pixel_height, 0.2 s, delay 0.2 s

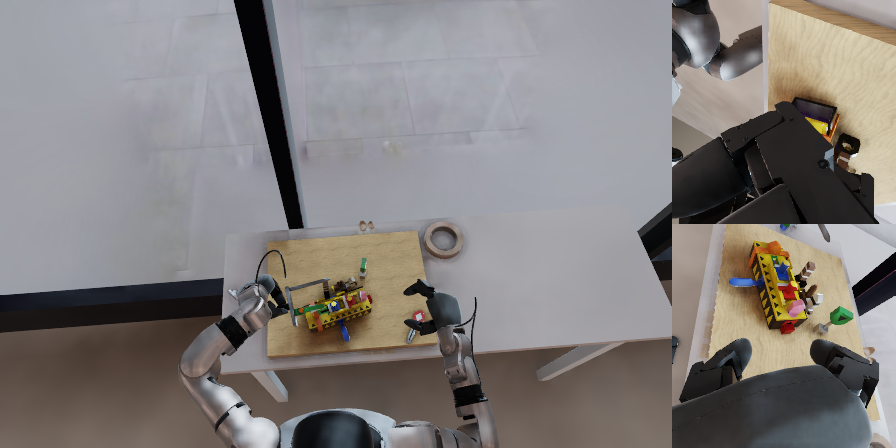R 146 1026 353, -76 59 26, -2 -43 90, 54, tips -14 43 129, -15 106 126, -47 34 57. L -154 1033 351, 64 72 -26, -15 45 88, 15, tips 23 66 119, 27 89 124, 51 33 44. Camera 1173, -2 87 49, 100 2 0

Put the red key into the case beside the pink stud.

R410305149501501499506i500499500 L264321100487492502485t500500500i500500500
